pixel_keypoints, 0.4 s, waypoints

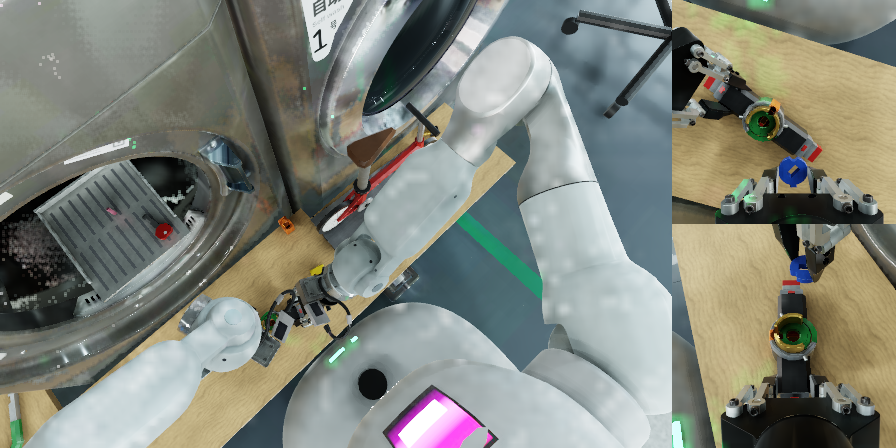R -100 208 900, -46 45 77, -39 -88 28, 36. L -198 213 824, -16 21 96, -50 83 -26, 32. Camera 1180, 0 -31 -95

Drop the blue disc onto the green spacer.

R478612500460648503453624498 L423647498420658500430633496
